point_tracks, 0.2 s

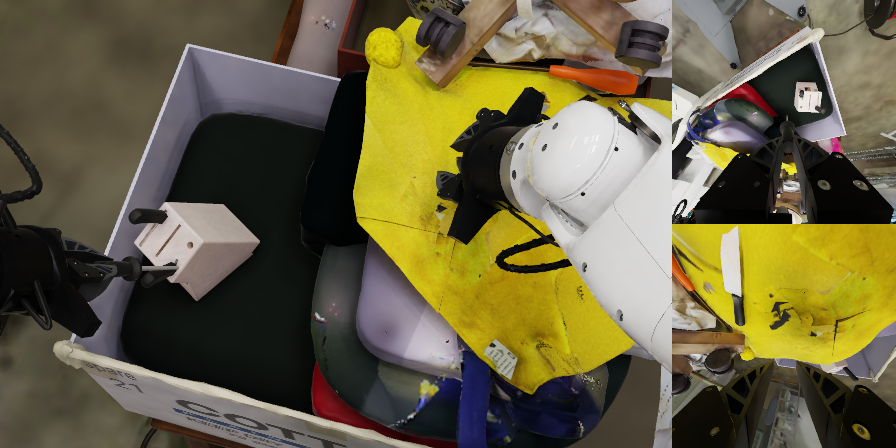R 108 -63 887, -33 -10 94, -47 88 -7, 28. L -211 40 836, 40 4 91, -71 -61 34, 15. Camera 1258, 0 -41 -91
0: (510.8, 163.2, 0.774)
1: (459.6, 136.7, 0.889)
2: (436.5, 180.1, 0.886)
10: (6.7, 268.5, 0.726)
11: (91.3, 255.6, 0.842)
12: (115.4, 279.7, 0.830)

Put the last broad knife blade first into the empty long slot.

0: (524.3, 140.8, 0.794)
1: (509.8, 120.2, 0.912)
2: (481.4, 159.2, 0.915)
10: (8.1, 278.0, 0.744)
11: (94.5, 266.0, 0.858)
12: (107.5, 280.6, 0.851)
